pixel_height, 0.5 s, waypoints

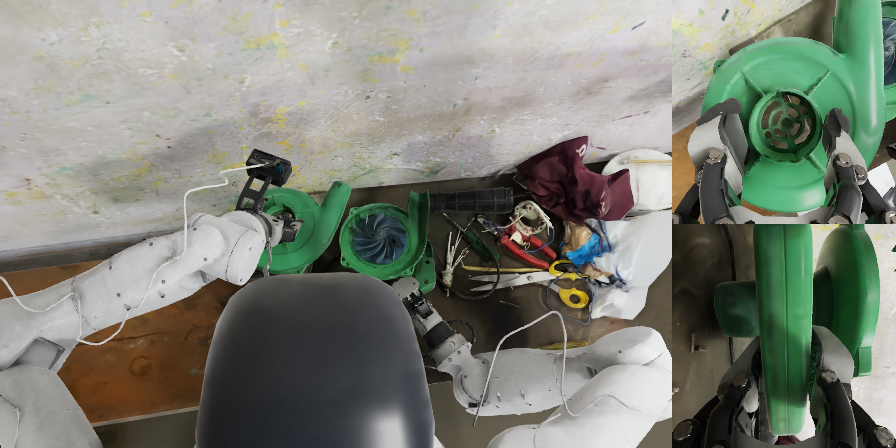R 117 1111 323, -59 8 81, -2 -100 8, 32. L -110 914 395, 23 81 54, 93 -2 -37, 63. Camera 1208, -1 92 39, 100 1 0

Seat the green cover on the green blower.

R395286104502498503468 L280218294500500500459
